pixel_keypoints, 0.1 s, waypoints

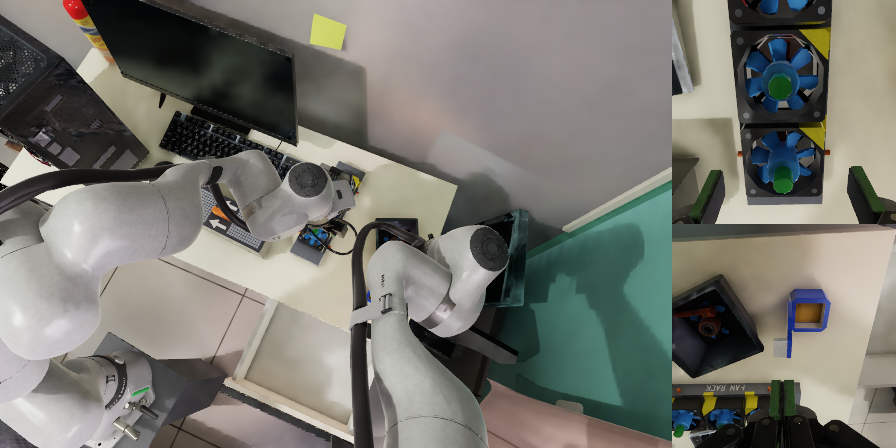R 146 106 969, -24 20 95, -40 87 -29, 0. L -45 4 1101, 1 24 97, 90 42 -11, 85. Camera 1147, 1 -29 -96

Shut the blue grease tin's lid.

R575532549565543544560554545 L448467436472503442437477442
